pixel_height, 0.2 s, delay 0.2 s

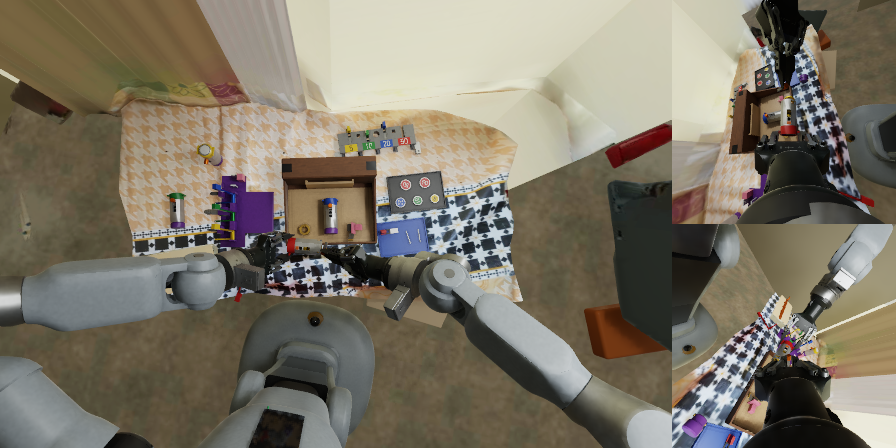R -27 870 25, -79 57 24, -32 -71 63, 10. L -111 937 48, 49 83 27, -7 34 -94, 46. Camera 1082, 0 99 11, 100 0 0

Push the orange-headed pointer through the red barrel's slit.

R309254211457517534490 L292245146500500500454
